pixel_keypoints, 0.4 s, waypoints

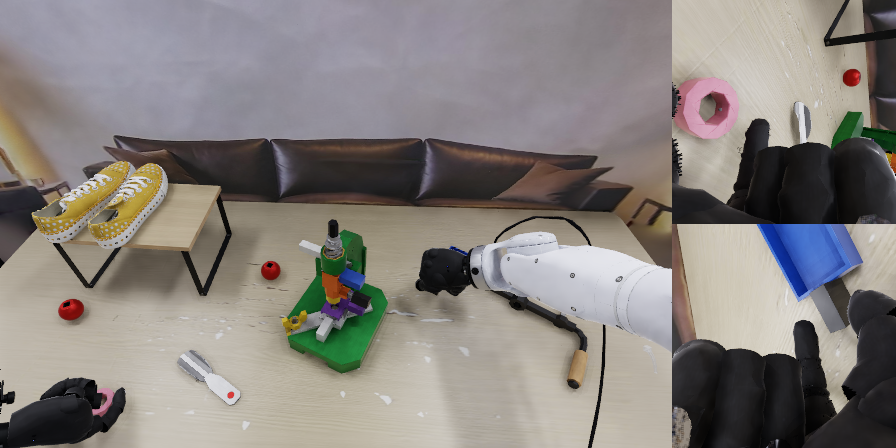R 229 129 806, 21 48 85, 81 40 -43, 30, tips -44 -127 196, -24 -161 196, -42 -128 96, -29 -131 86, -8 -124 83. L -420 295 631, -14 15 98, 97 -18 16, 58, tips -34 114 205, -21 183 193, -28 134 93, -16 135 89, 2 128 78. Camera 686, -1 -73 -69

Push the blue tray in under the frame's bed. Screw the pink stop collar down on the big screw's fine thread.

R603563522593588517611601521t500501500i500500500r500500500 L225792531287747524244762526t499499500i500500500m500500500r500500500
